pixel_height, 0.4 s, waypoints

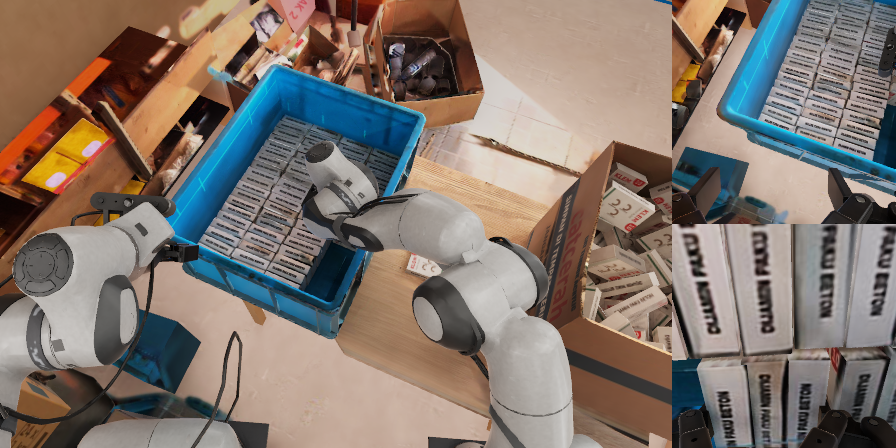R 67 1101 566, 27 96 -5, 43 -7 90, 73. L -313 761 350, 3 88 47, 100 1 -8, 88. Camera 1152, 1 88 47, 100 -1 0

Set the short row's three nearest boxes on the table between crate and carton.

R353225088500500500460
